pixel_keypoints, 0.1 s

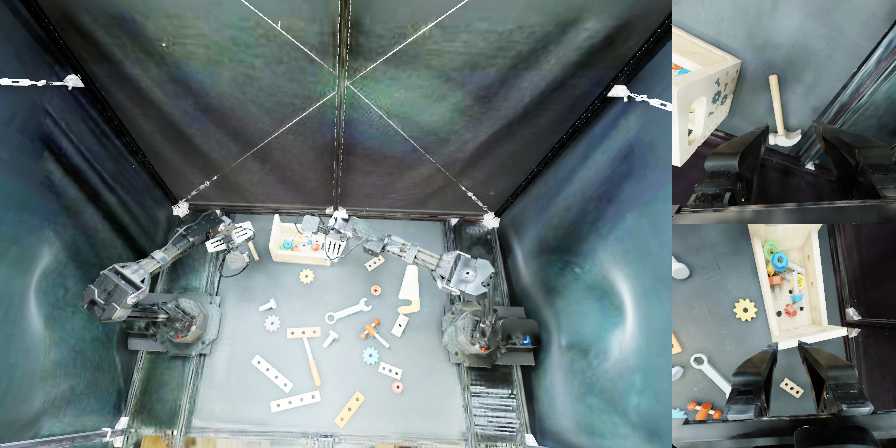R -29 60 1166, -36 23 91, 24 -91 33, 23. L -328 69 1232, 4 36 93, -91 40 -11, 52. Camera 1246, 2 -44 -90

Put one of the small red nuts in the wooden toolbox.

R514526494498550493503528497 L393512503394537502414525502
